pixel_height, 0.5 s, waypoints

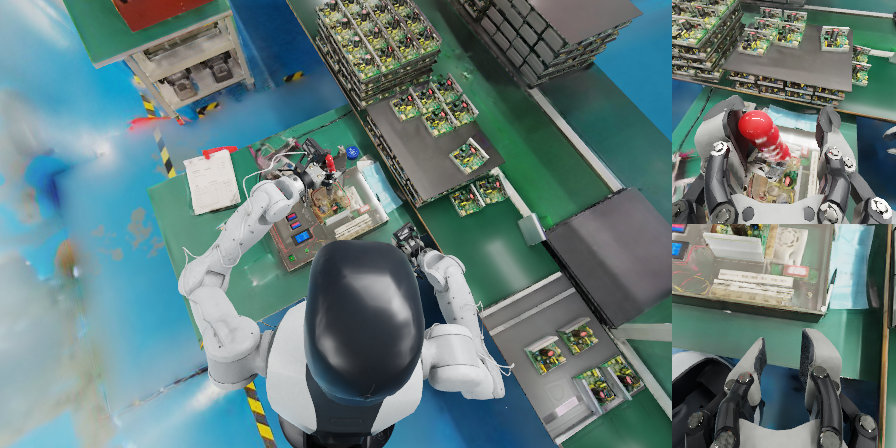R 233 1074 295, -49 58 65, 80 -1 60, 31. L 4 816 461, 74 25 63, 65 -2 -76, 60. Camera 1299, 0 95 31, 100 -1 0

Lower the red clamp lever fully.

R396237225500500500501 L344182450533512524499
